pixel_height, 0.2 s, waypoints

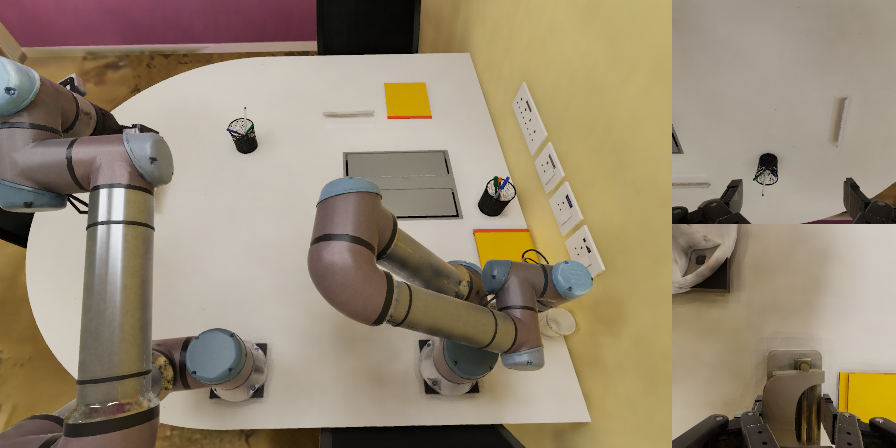R 464 992 303, 0 100 9, -2 -9 100, 50. L -430 567 531, 0 87 49, -100 0 1, 87. Camera 1043, -1 86 51, 100 1 0

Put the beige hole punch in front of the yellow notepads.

R504314022500500500460 L135145476
